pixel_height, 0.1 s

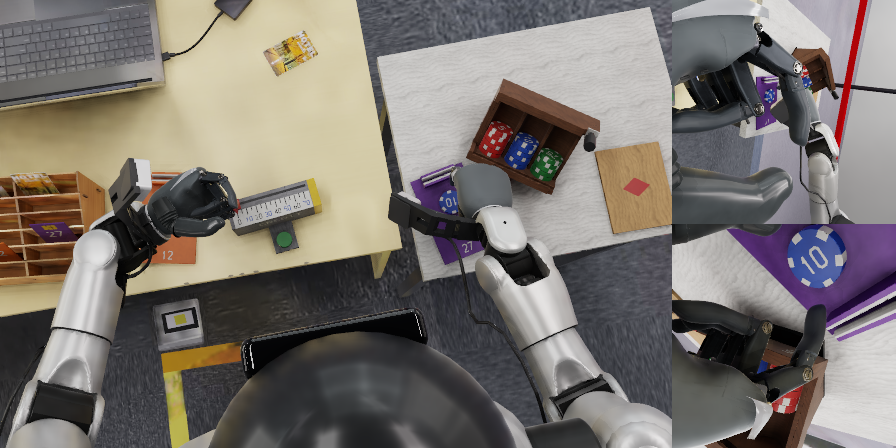R 200 1223 242, -2 100 2, 1 -2 100, 51, tips 47 99 116, 43 154 125, 16 103 60, 2 115 66, -20 114 63. L -145 973 177, 83 -27 -50, -52 -3 -85, 22, tips 57 -119 103, 45 -146 109, 21 -111 51, 1 -118 56, -19 -119 55. Camera 1260, 0 99 16, 100 0 0

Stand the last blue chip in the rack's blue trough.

R453204021500501500498t500500500i500499500r500500500 L226213287500500500504t500500500i500501500
